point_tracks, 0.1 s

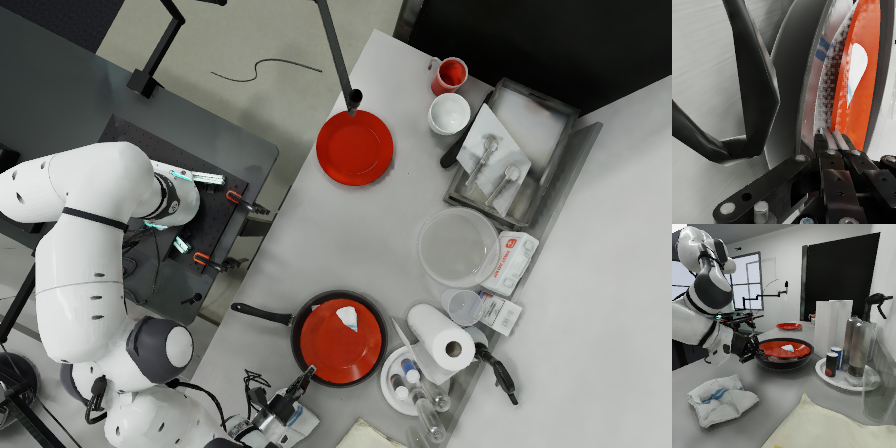R -77 460 991, 59 -56 58, 38 -44 -81, 2. Camera 1080, 0 -4 -100
0: (285.5, 404.0, 0.922)
1: (310.5, 370.2, 1.000)
2: (312.7, 369.8, 0.983)

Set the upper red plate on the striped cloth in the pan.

0: (286.5, 403.7, 0.924)
1: (311.3, 369.7, 1.001)
2: (313.3, 369.4, 0.984)
